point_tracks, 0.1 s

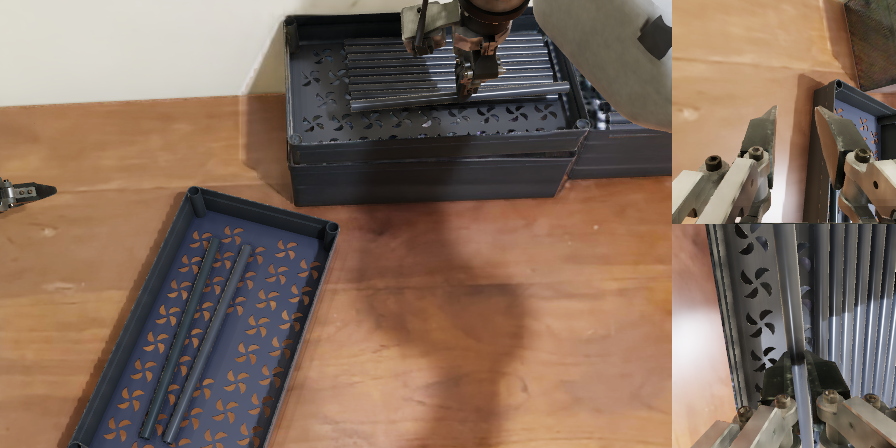R 145 -150 911, -1 37 93, -11 -92 37, 11. L -331 -34 886, 54 -13 83, 81 -18 -55, 26. Camera 880, 0 -50 -86
0: (480.7, 30.9, 0.800)
1: (464.1, 105.0, 0.906)
2: (459.5, 81.8, 0.917)
10: (-62.8, 205.4, 0.787)
11: (52.6, 189.6, 0.874)
12: (27.6, 197.9, 0.899)

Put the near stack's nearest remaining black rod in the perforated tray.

0: (484.3, 30.2, 0.785)
1: (465.7, 101.5, 0.892)
2: (462.7, 86.3, 0.900)
10: (-62.9, 205.3, 0.787)
11: (52.7, 189.8, 0.874)
12: (27.5, 198.0, 0.899)
